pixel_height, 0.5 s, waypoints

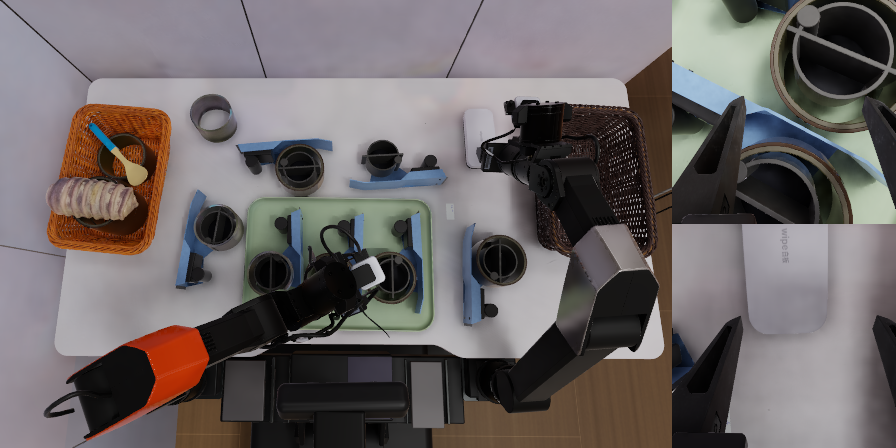R 309 763 298, 1 86 50, 100 1 -3, 70. L 49 760 63, 61 72 34, 43 6 -90, 64. Camera 847, -1 98 20, 100 1 0

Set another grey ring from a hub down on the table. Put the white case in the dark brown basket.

R490132072505497499508 L302252103494479501509
